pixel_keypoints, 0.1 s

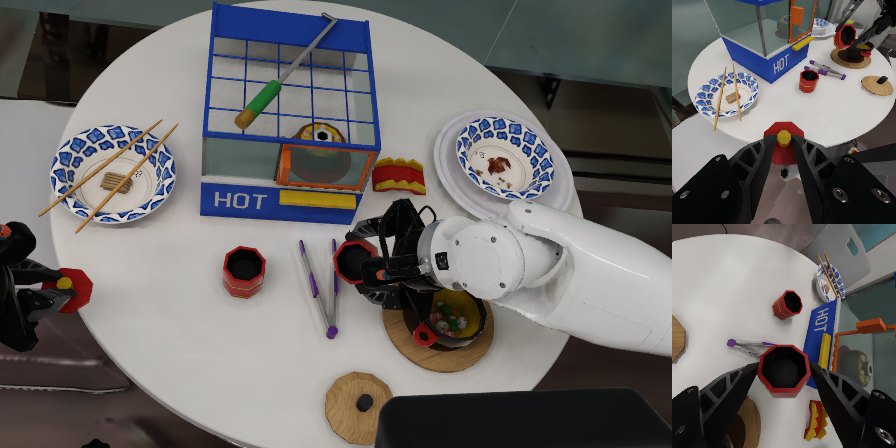R 27 49 864, -67 5 74, -19 -98 -10, 55. L -317 71 760, 36 1 93, 68 69 -27, 16. Camera 856, 19 -52 -83

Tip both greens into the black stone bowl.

R568543502499572491495532500 L143604500234600503224581497
